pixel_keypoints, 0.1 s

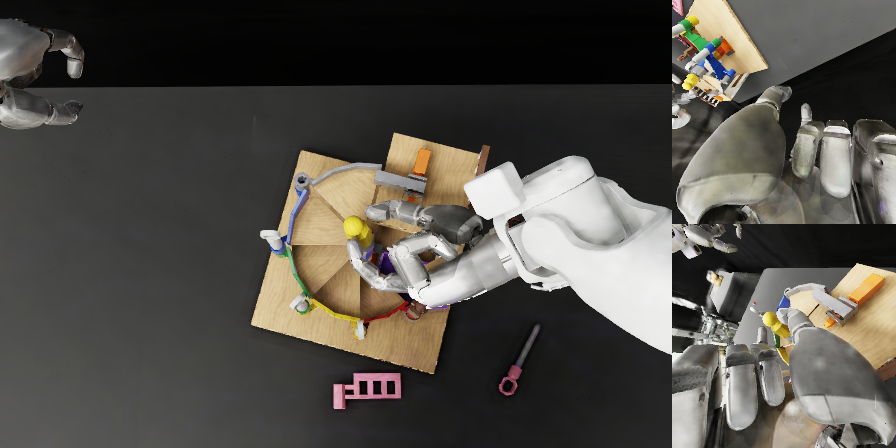R 31 5 809, -85 -45 29, 51 -84 18, 29, tips -49 -75 196, -46 -112 196, -26 -77 96, -8 -80 90, 10 -86 79. L -291 -149 826, 26 17 95, -10 -97 20, 28, tips -47 77 194, -46 113 194, -25 79 99, -6 81 93, 14 87 84. Camera 1030, 0 -20 -98

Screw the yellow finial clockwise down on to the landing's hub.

R628586499516543498542475500t499502501i498496501r500500500l500500500 L165236500238267501239333500t500500500i500499500m500500500
